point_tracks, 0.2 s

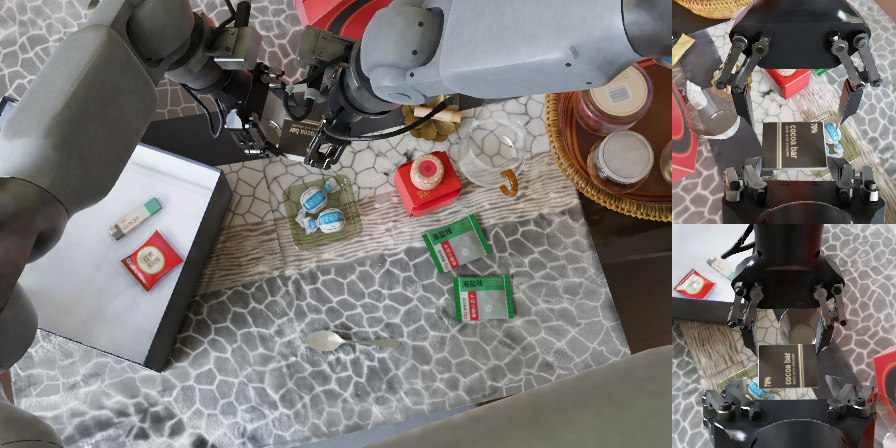R -29 -120 1092, -34 17 92, 21 -94 25, 87. L -63 -123 1113, 46 32 83, -21 95 -25, 70. Camera 1200, 0 -25 -97
0: (345.6, 103.6, 0.981)
1: (304.5, 170.0, 1.078)
2: (322.1, 94.7, 1.106)
10: (238.6, 90.7, 1.014)
11: (281.4, 162.7, 1.102)
12: (296.3, 100.6, 1.124)

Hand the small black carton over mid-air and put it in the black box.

0: (369.7, 98.1, 0.973)
1: (326.3, 163.2, 1.071)
2: (345.0, 90.4, 1.097)
10: (217.5, 97.5, 1.010)
11: (266.9, 160.2, 1.101)
12: (274.3, 108.1, 1.120)
